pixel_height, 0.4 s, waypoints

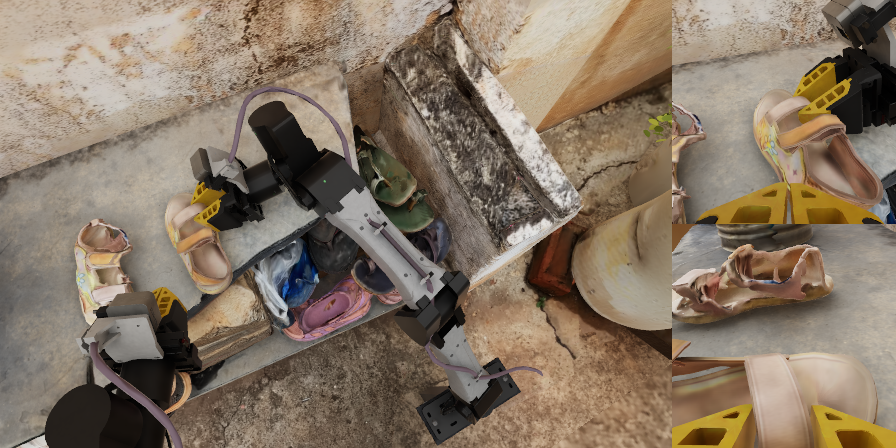R -222 615 258, -91 22 -35, -33 9 94, 22. L -230 539 107, -8 29 95, 100 0 9, 0. Camera 650, -2 93 36, 100 2 0

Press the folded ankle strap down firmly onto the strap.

R202210032501502499494 L162299115501500501500
